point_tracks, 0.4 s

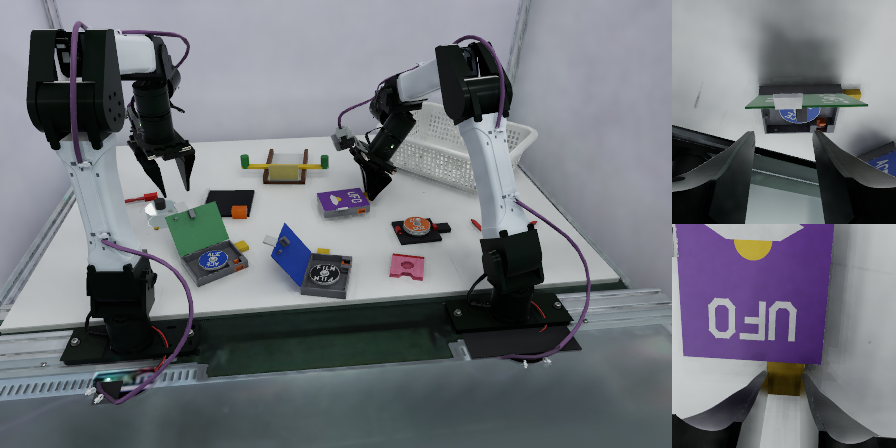R 75 -75 1144, -55 77 34, -23 -53 82, 24. L -315 -72 949, -6 79 61, 81 -32 49, 45. Camera 607, 0 -83 -56
0: (398.3, 149.8, 1.104)
1: (370.8, 196.4, 1.127)
2: (365.3, 187.5, 1.162)
10: (163.4, 130.6, 0.876)
11: (189.2, 182.1, 0.965)
12: (156.5, 191.6, 0.933)

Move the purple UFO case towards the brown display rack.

0: (370.0, 137.4, 1.087)
1: (340.2, 181.0, 1.126)
2: (338.9, 176.8, 1.143)
10: (163.4, 130.5, 0.876)
11: (189.3, 182.0, 0.965)
12: (156.4, 191.6, 0.933)
